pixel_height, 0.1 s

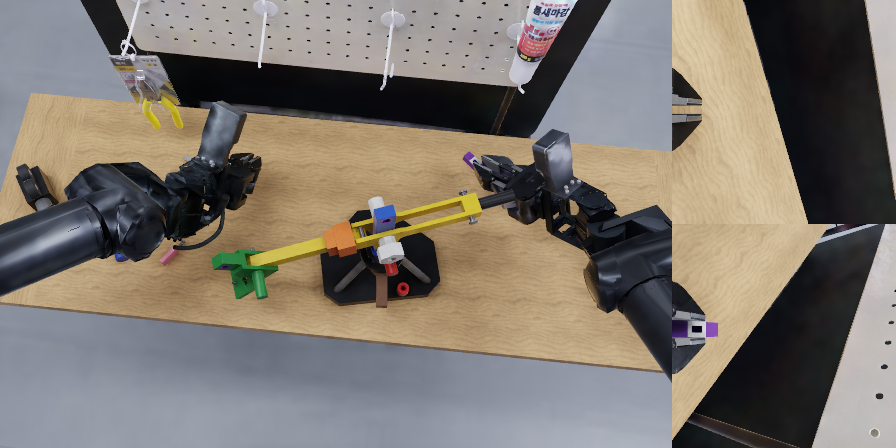R 239 978 473, -57 50 65, 76 3 65, 13. L -138 978 480, 31 72 62, 89 -1 -45, 7. Camera 1164, 0 93 36, 100 0 0

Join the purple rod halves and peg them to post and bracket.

R486169187500500500487 L250160196501500500493
